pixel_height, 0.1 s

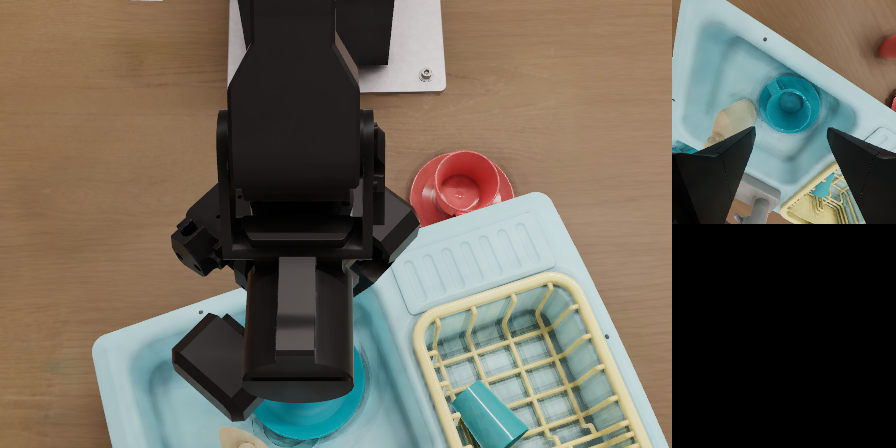R -25 636 159, -4 99 -14, 65 13 75, 67. Camera 787, 0 93 36, 100 0 0

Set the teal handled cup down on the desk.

R304332148503478506502
